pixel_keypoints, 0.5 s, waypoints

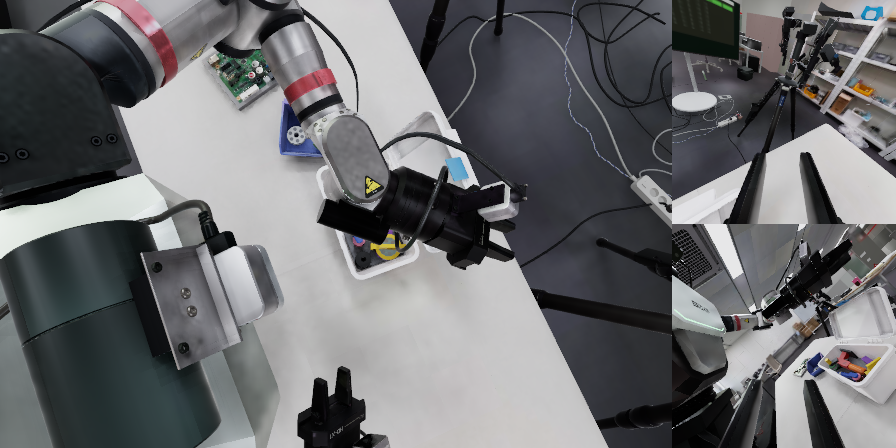R -7 249 626, 1 -99 -10, 68 -7 73, 42. L 246 25 579, 92 34 20, -23 87 -43, 34. Camera 918, 0 -15 -99

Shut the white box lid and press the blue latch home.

R495837500481744497510721502 L576444539635467611625426594
